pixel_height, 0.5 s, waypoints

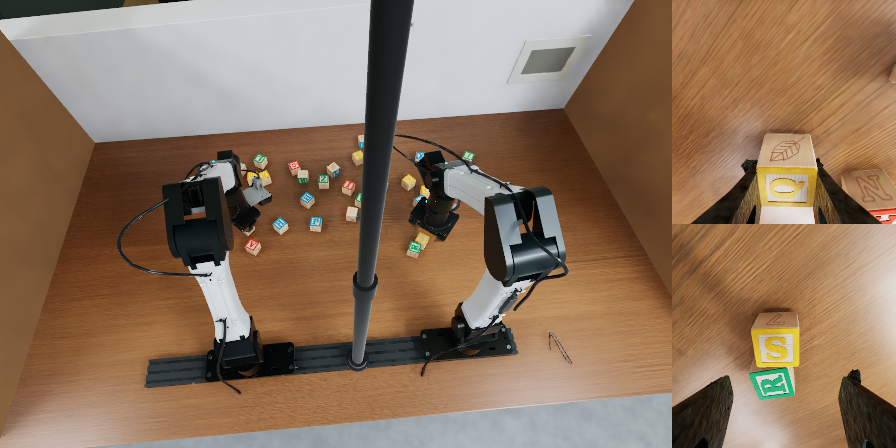R 220 848 469, -1 100 1, 82 1 -58, 53. L -274 894 522, -1 100 2, 78 2 -63, 29. Camera 920, -2 86 51, 100 2 0

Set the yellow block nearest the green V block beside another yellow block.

R427233073500500500499 L254215097506514500490
